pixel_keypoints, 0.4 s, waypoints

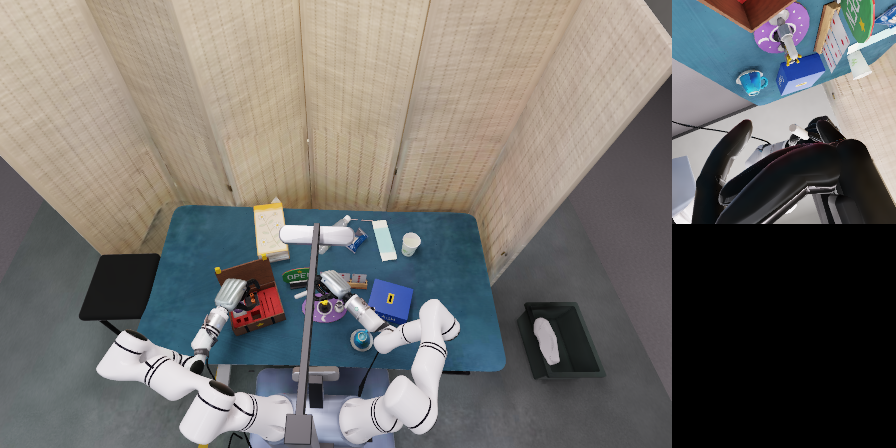R -96 235 1260, -94 35 -3, -35 -92 19, 13, tips -20 104 108, -41 117 136, -43 79 93, -54 79 74, -68 84 61. L -277 248 1261, 84 24 49, 13 -96 24, 50, tips 34 87 125, 53 132 137, 49 78 87, 63 78 74, 72 83 55. Camera 1402, 2 -56 -83

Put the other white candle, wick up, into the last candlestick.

R509579485484607523481599520t500500500m500500500r500500500 L384595518412594545406628533t501498502i500503500
